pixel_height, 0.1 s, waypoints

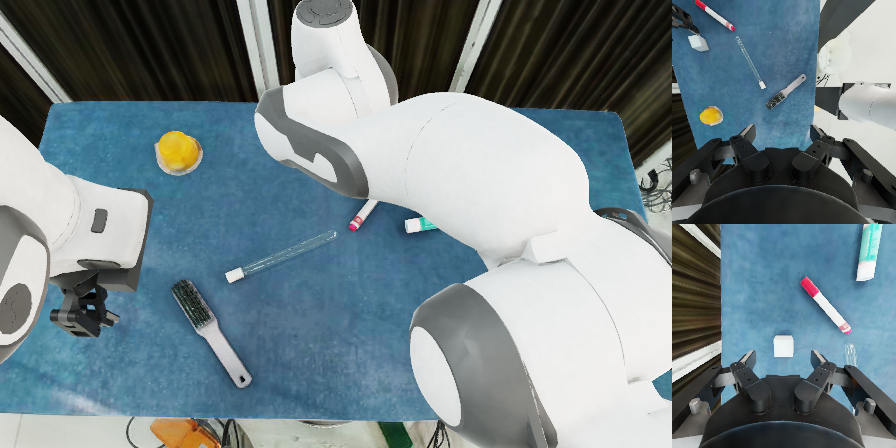R -7 799 456, 1 100 0, 14 0 -99, 85. L -250 573 148, -1 100 -2, -4 -2 -100, 85. Camera 876, 1 93 36, 100 -1 0

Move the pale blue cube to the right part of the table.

R327154046500500500500
